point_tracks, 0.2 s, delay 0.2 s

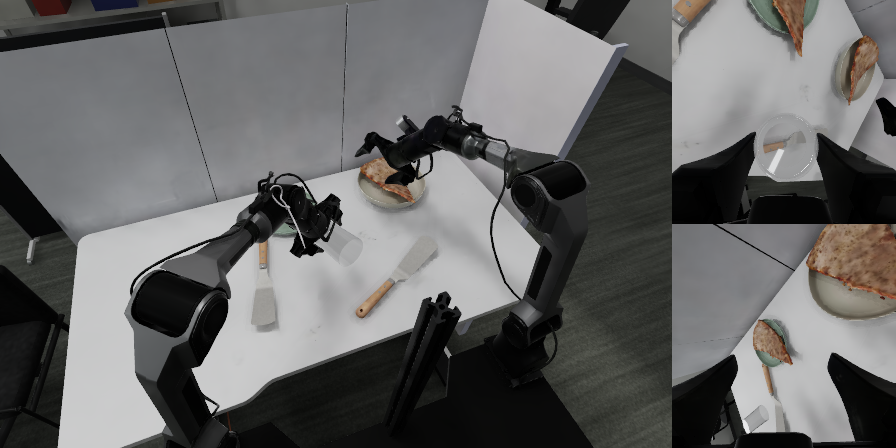R 98 -146 959, -56 18 81, 72 58 37, 99. L -20 23 835, 32 29 90, 57 -82 6, 61. Camera 822, 0 -66 -75
0: (408.9, 149.6, 0.862)
1: (358.2, 150.3, 0.937)
2: (390.8, 180.7, 0.981)
10: (305.4, 218.1, 0.727)
11: (337.5, 219.6, 0.838)
12: (316.2, 249.9, 0.833)

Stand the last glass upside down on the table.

0: (409.7, 152.0, 0.920)
1: (364.1, 156.3, 1.005)
2: (400.4, 175.1, 1.048)
10: (318.8, 222.1, 0.748)
11: (342.9, 227.7, 0.863)
12: (317.9, 250.2, 0.857)
